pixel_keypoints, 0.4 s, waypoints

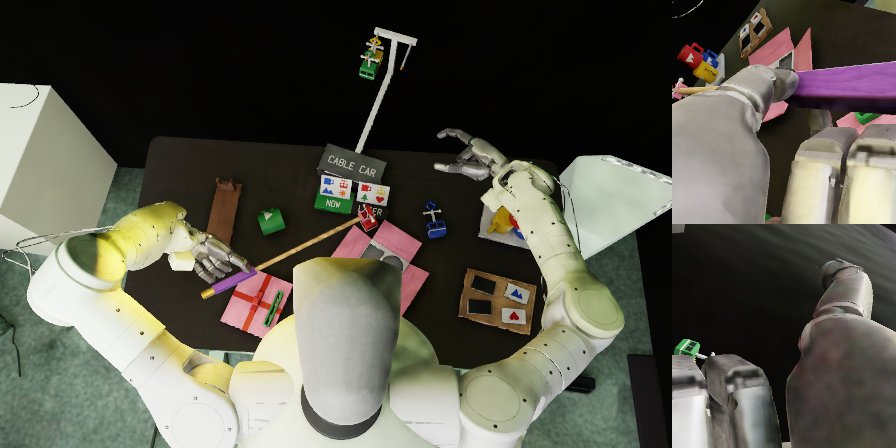R 252 -163 1212, -96 0 27, -19 71 -67, 95, tips -45 -43 203, -47 -153 202, -15 -76 100, 4 -80 92, 22 -87 79. L -205 110 1183, 84 53 -11, -8 32 94, 17, tips -31 91 192, -31 116 192, -12 79 98, 5 80 91, 25 86 80. Camera 1310, -1 -34 -94

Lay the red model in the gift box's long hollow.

R619411511570405513574462530 L372529500414571493413568507t500500500i500500500
